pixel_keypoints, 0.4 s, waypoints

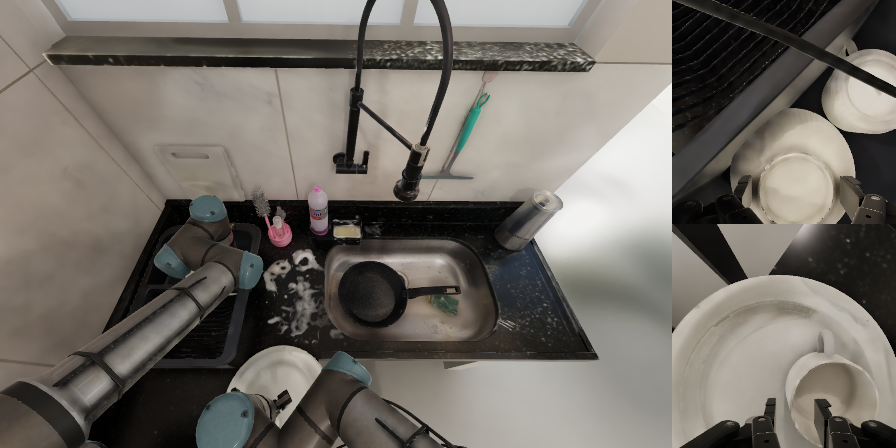R -161 461 605, -2 58 81, -82 45 -34, 35. L -354 147 840, -16 60 79, -70 -63 34, 75. Camera 866, 1 -57 -82

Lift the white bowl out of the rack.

R422788500 L388538500390557492399573508
